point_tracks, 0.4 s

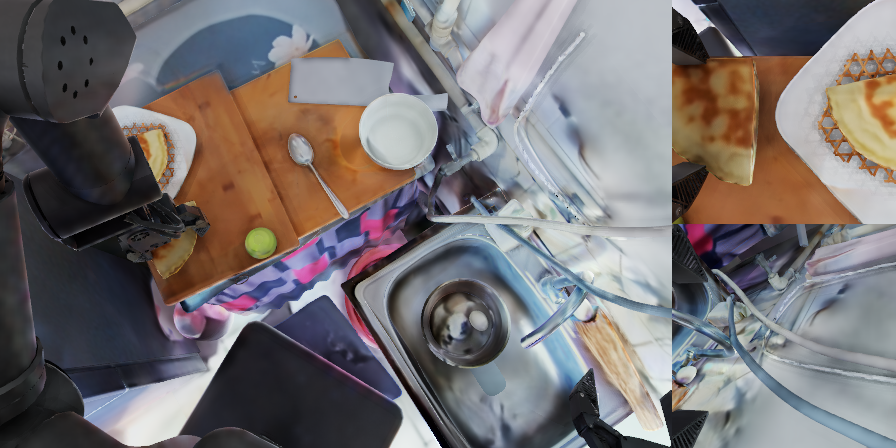R 400 209 740, 22 -64 74, 96 26 -6, 103. L -273 30 909, -3 24 97, 89 -43 14, 83. Camera 966, 0 -20 -98
0: (642.1, 457.9, 0.651)
1: (580.3, 362.4, 0.744)
2: (668.8, 386.8, 0.736)
10: (154.9, 225.5, 0.793)
11: (203.6, 228.9, 0.916)
12: (147.2, 255.1, 0.902)

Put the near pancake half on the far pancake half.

10: (138.8, 193.7, 0.777)
11: (188.8, 200.5, 0.900)
12: (135.7, 226.5, 0.887)
